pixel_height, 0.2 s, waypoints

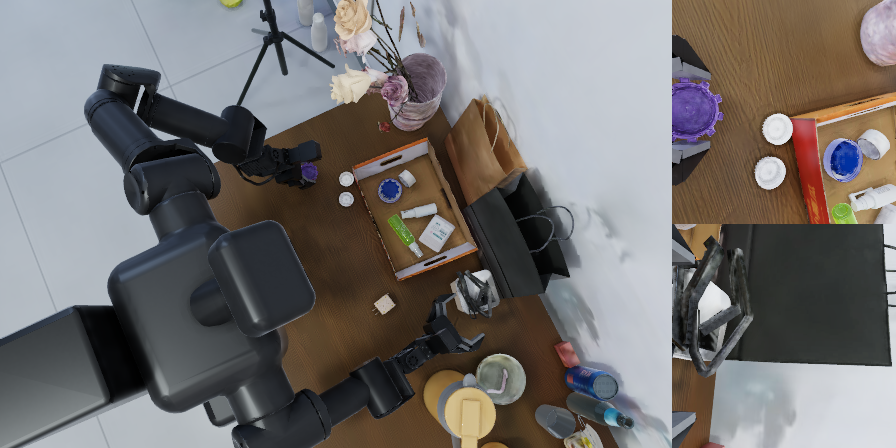R 305 1325 -3, 80 26 54, 56 0 -83, 107. L -101 1422 370, 49 87 8, 17 0 -99, 53. Camera 1488, -2 99 16, 100 2 0

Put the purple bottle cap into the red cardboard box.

R472311163500500500499 L313178077500500500459
